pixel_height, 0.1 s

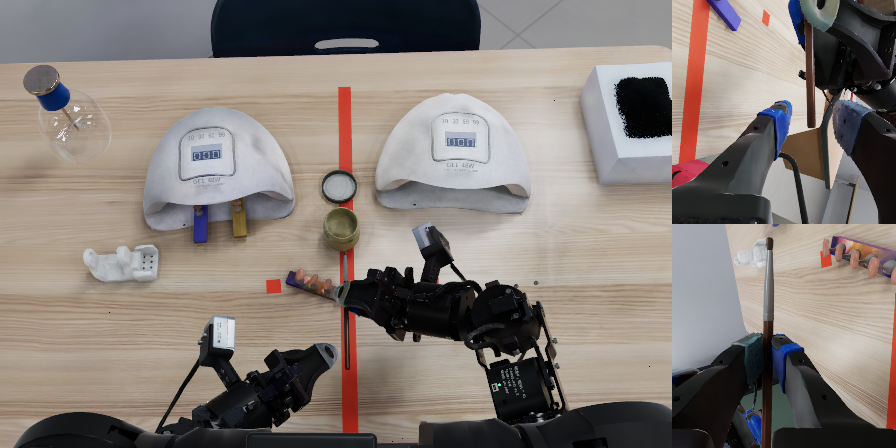R -12 747 244, -85 44 28, 41 90 -14, 4. L -31 722 165, 70 41 58, 42 -90 13, 27. Camera 867, -2 91 41, 100 3 0

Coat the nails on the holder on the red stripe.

R342294121501500500496 L330355142499500499501
